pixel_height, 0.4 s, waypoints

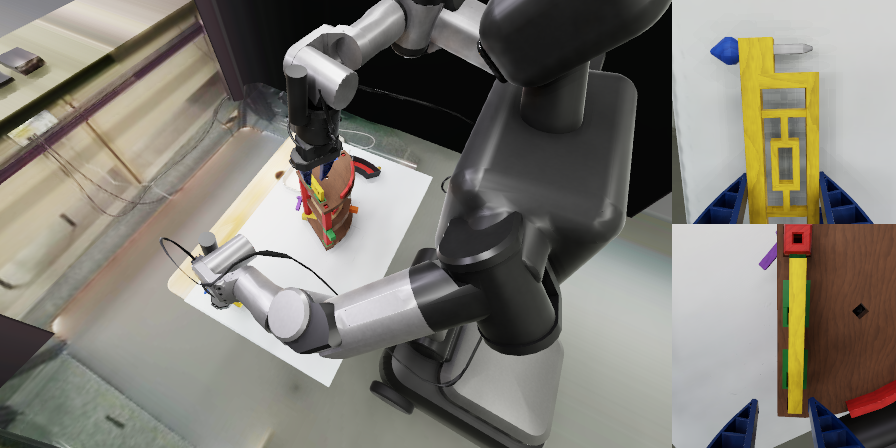R -51 605 489, -9 100 4, 85 6 53, 29. L -298 871 283, -22 97 7, 46 4 89, 40. Camera 910, 0 86 51, 100 0 0

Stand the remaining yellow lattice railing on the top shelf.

R303184306490499549501 L224288104509459496460
